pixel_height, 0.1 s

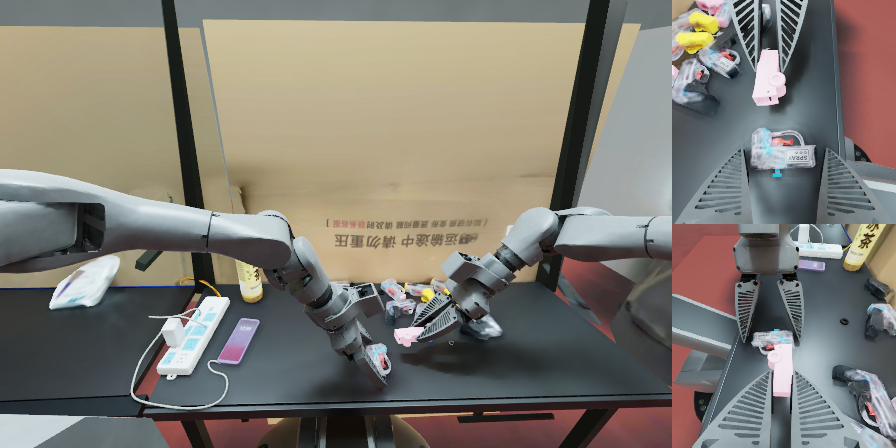R 198 512 449, -64 77 -7, -11 0 99, 23. L 91 567 414, 49 87 7, 15 0 -99, 101. Base. Camera 589, 0 46 89, 100 -1 0

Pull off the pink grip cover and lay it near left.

R419332077500500500477 L375360028500500500501
